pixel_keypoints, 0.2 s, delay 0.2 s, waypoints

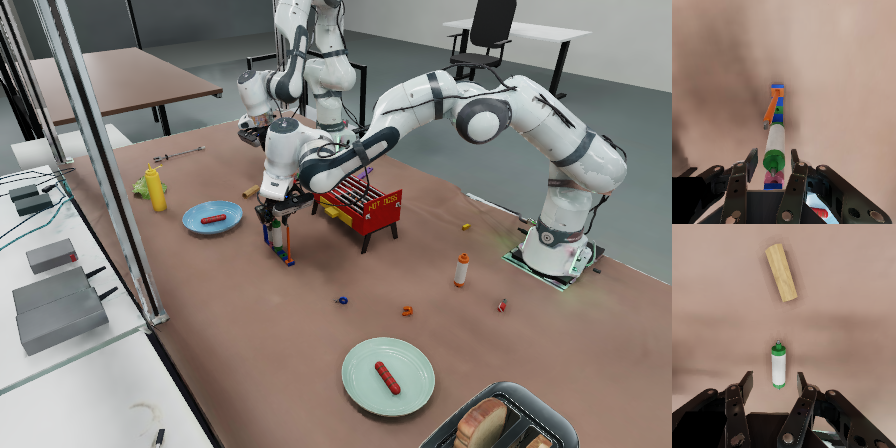R -225 -241 1658, 22 73 65, -66 -39 65, 59. L -179 0 1275, -15 68 71, -81 33 -49, 43. Camera 806, 0 -84 -55

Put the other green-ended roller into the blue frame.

R434371504448414506439407502 L442424465431476468448468465
